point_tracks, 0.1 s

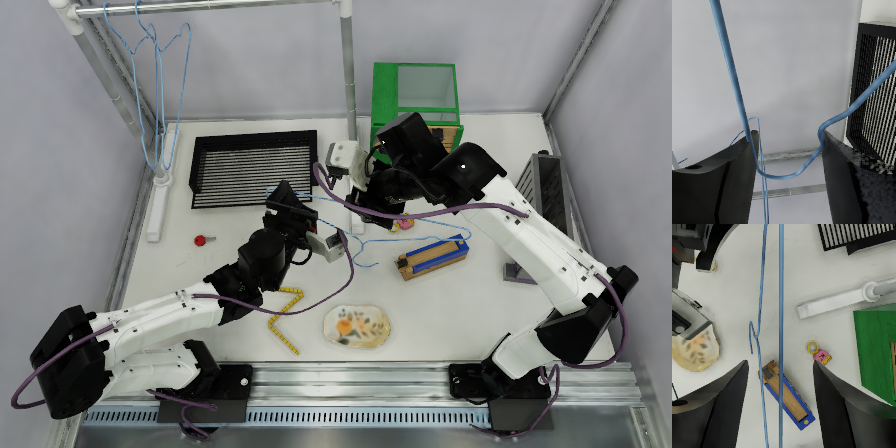R 58 -36 801, -58 11 81, 25 -92 30, 50. L -94 -57 864, 32 -76 56, 0 59 80, 51. Camera 980, -4 -50 -87
0: (415.8, 193.2, 0.704)
1: (363.5, 221.7, 0.790)
2: (372.2, 186.9, 0.812)
10: (263.1, 243.2, 0.797)
11: (289.8, 206.5, 0.893)
12: (286.7, 183.2, 0.836)

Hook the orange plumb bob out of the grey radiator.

0: (410.7, 194.8, 0.719)
1: (360.6, 219.3, 0.806)
2: (367.3, 193.1, 0.823)
10: (263.1, 243.2, 0.797)
11: (289.0, 200.2, 0.877)
12: (287.6, 190.1, 0.852)
